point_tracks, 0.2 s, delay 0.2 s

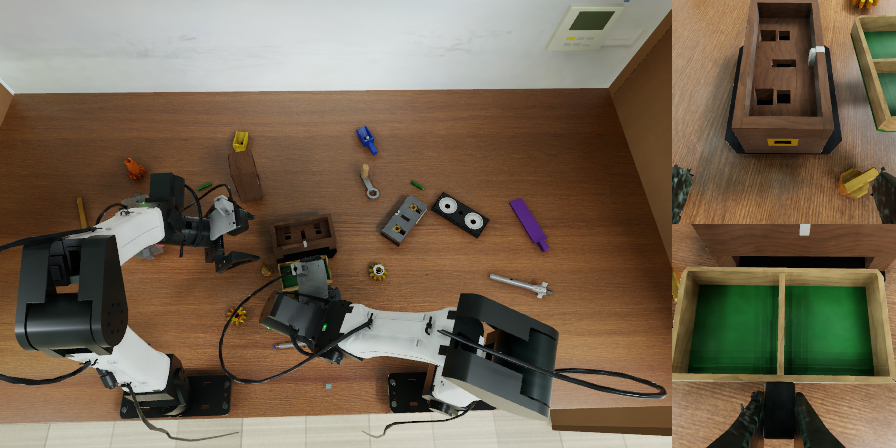R -54 140 839, -18 -21 96, 97 -18 14, 14. L -179 28 871, 79 10 60, 20 89 -41, 93. Camera 878, 2 -43 -90
0: (317.4, 318.9, 0.723)
1: (301.1, 295.1, 0.836)
2: (317.6, 291.7, 0.841)
10: (193.2, 232.1, 0.799)
11: (253.6, 262.4, 0.848)
12: (247.6, 213.6, 0.894)

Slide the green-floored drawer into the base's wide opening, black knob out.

0: (320.8, 319.4, 0.741)
1: (309.8, 293.2, 0.855)
2: (319.4, 291.4, 0.857)
10: (197.5, 232.4, 0.804)
11: (257.5, 262.9, 0.851)
12: (251.3, 214.0, 0.899)
